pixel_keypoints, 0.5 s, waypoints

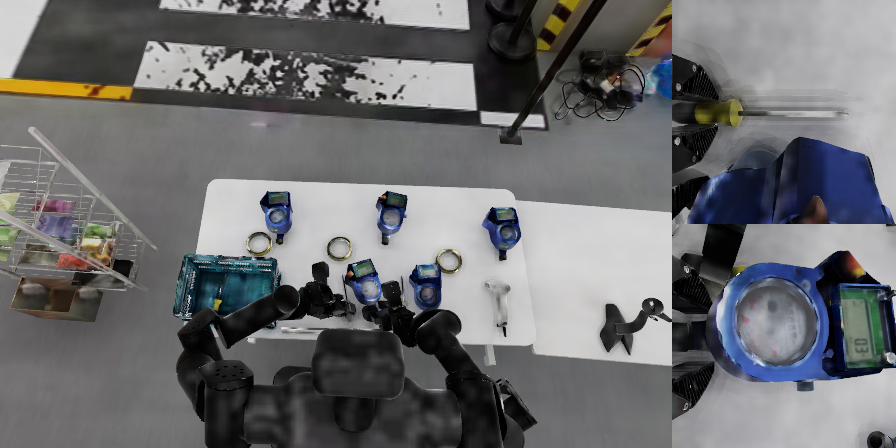R 128 284 1418, -32 -5 95, 92 -25 30, 43. L 41 299 1428, 43 32 84, 89 -28 -35, 20. Camera 1450, 2 -40 -92

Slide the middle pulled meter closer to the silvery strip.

R553638502534626506540623497 L497622500514629503510631498
